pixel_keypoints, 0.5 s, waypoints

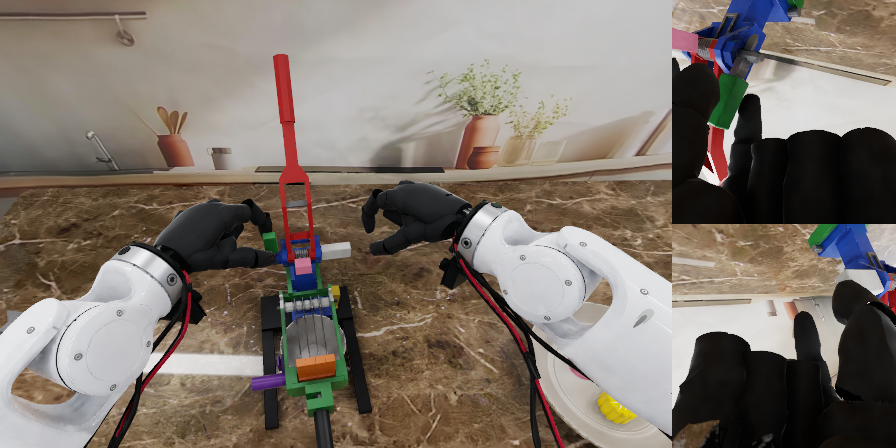R 51 19 561, -87 40 27, 13 73 -67, 22, tips 6 -132 198, 16 -158 187, -25 -133 94, -8 -135 88, 8 -125 80. L -95 30 533, 89 17 43, -19 -72 67, 22, tips -6 134 198, 3 159 189, -23 131 94, -13 128 84, 4 124 76. Camera 625, 0 -69 -73

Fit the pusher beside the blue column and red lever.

R613468500532501502538539497t500500500i500500500l500500500 L308485439409489450411529442t500500500i500500500
